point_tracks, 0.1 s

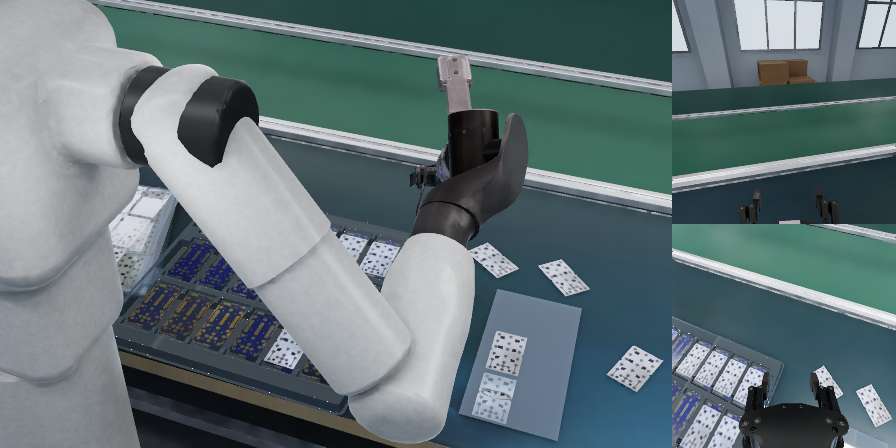R 154 -62 1179, -1 9 100, 100 -2 1, 54. L -358 -248 1412, 46 -27 85, 88 28 -38, 71. Camera 830, 0 -80 -60
0: (455.3, 168.3, 1.060)
1: (416.7, 181.7, 1.179)
2: (467.8, 180.7, 1.180)
10: (80.6, 90.6, 1.310)
11: (151.1, 87.2, 1.395)
12: (110.3, 75.9, 1.429)

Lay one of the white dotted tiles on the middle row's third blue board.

0: (482.7, 166.8, 1.075)
1: (437.1, 191.2, 1.188)
2: (486.1, 185.5, 1.196)
